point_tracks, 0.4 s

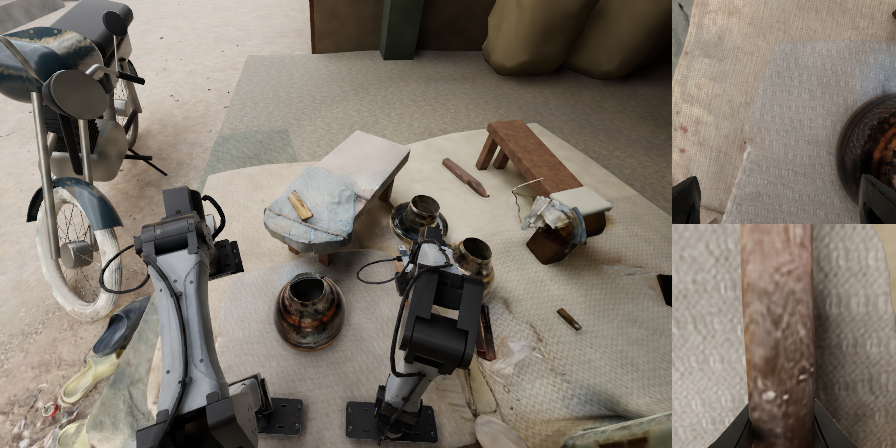R 208 199 841, -4 55 83, 99 -8 10, 25. L -263 99 633, -18 33 93, 93 -24 27, 79. Camera 802, 1 -67 -74
0: (419.9, 276.8, 0.741)
1: (400.8, 294.4, 0.839)
2: (416.0, 292.8, 0.843)
10: (200.3, 257.5, 0.521)
11: (237.5, 263.4, 0.646)
12: (189.4, 276.6, 0.619)

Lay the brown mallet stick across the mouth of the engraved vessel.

0: (420.0, 275.3, 0.736)
1: (402.8, 292.6, 0.836)
2: (414.2, 291.2, 0.839)
10: (200.3, 257.5, 0.521)
11: (237.6, 263.5, 0.646)
12: (189.2, 276.6, 0.619)
